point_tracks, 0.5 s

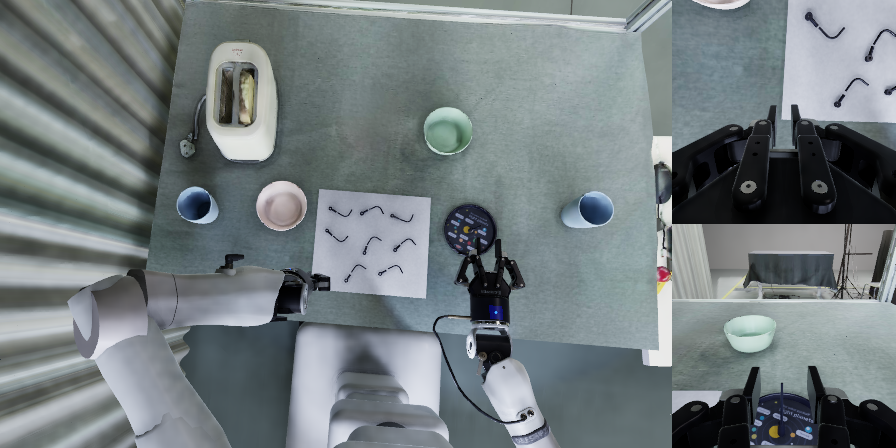R 317 42 928, 8 -95 32, 100 8 -2, 39. L -67 113 945, 12 -4 99, 99 0 -12, 16. Camera 1049, 0 -15 -99
0: (489.3, 301.6, 0.890)
1: (473.6, 243.1, 0.928)
2: (501.9, 245.3, 0.927)
10: (292.5, 287.3, 0.826)
11: (313.0, 277.0, 0.943)
12: (296.4, 276.8, 0.947)

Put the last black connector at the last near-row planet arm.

0: (488.7, 302.4, 0.891)
1: (472.4, 244.0, 0.930)
2: (501.3, 246.2, 0.929)
10: (292.4, 287.2, 0.826)
11: (312.7, 277.0, 0.943)
12: (296.5, 276.8, 0.947)
